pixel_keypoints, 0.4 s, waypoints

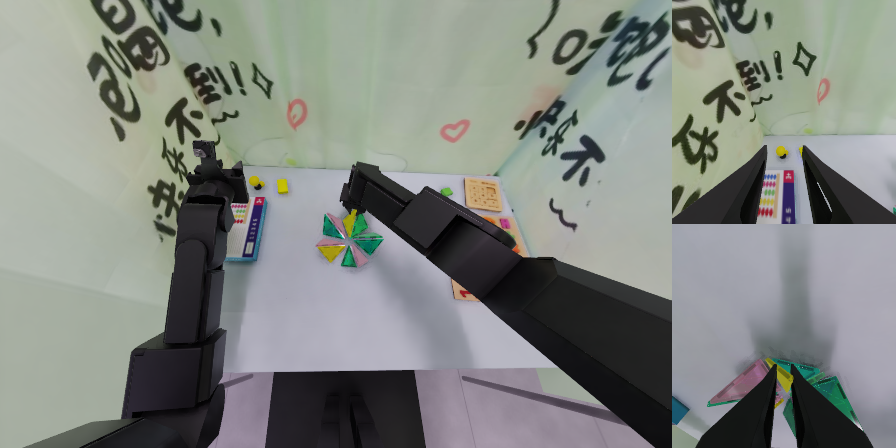R 57 -38 694, -10 52 85, 97 24 -3, 15. L -239 -133 483, -8 -75 66, 99 3 15, 40. Base. Camera 627, -1 -50 -87

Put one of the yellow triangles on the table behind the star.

R521443469511481472518482473 L380466500407414499383411501 B500500500
